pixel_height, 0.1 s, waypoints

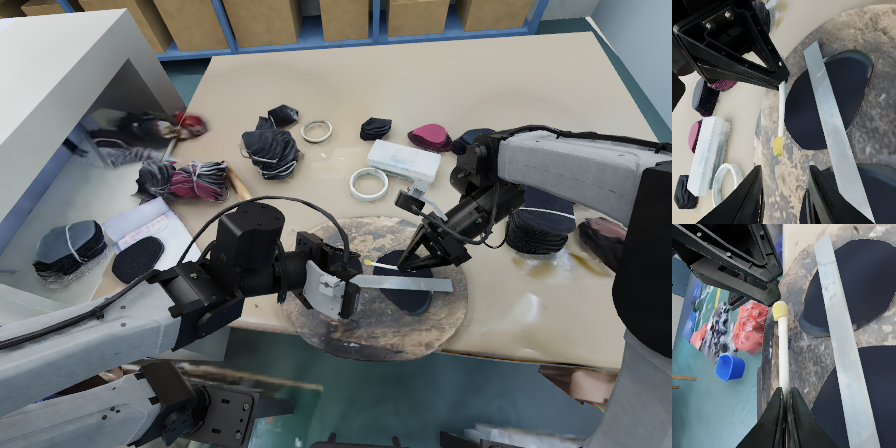R 76 450 197, -79 49 -37, 9 70 71, 5. L -14 440 196, 80 52 30, -19 69 -70, 28. Camera 556, -7 85 53, 100 9 0

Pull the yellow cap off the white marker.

R404265100498499500495 L356266112500503501499
